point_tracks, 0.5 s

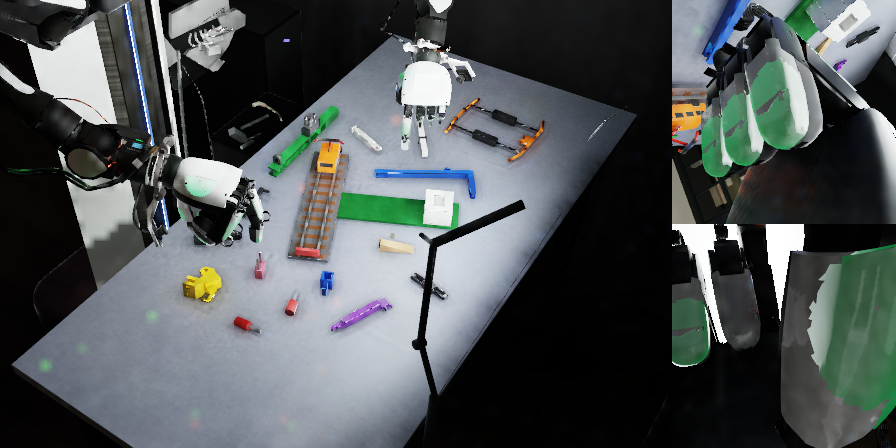R -159 18 1203, 35 41 84, -93 2 38, 58, tips 33 112 74, 34 30 81, 22 75 8, 38 73 -4, 53 71 -16. L 145 -208 1600, -50 48 72, 1 83 -55, 95, tips 20 -133 80, 21 -12 85, 19 -74 16, 36 -73 4, 52 -73 -7. Camera 1044, 0 -71 -70
0: (193.0, 202.2, 1.102)
1: (255.0, 235.7, 1.188)
2: (210.6, 236.2, 1.218)
3: (0.033, 0.112, 0.074)
4: (0.034, 0.030, 0.081)
5: (0.022, 0.075, 0.008)
6: (0.038, 0.073, -0.004)
7: (0.053, 0.071, -0.016)
10: (441.8, 86.3, 1.513)
11: (408.6, 144.0, 1.568)
12: (405.4, 101.1, 1.631)
13: (0.020, -0.133, 0.080)
14: (0.021, -0.012, 0.085)
15: (0.019, -0.074, 0.016)
16: (0.036, -0.073, 0.004)
17: (0.052, -0.073, -0.007)

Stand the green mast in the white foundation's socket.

0: (177.2, 171.2, 1.125)
1: (236.6, 201.8, 1.215)
2: (205.6, 202.4, 1.239)
3: (0.034, 0.104, 0.073)
4: (0.035, 0.038, 0.080)
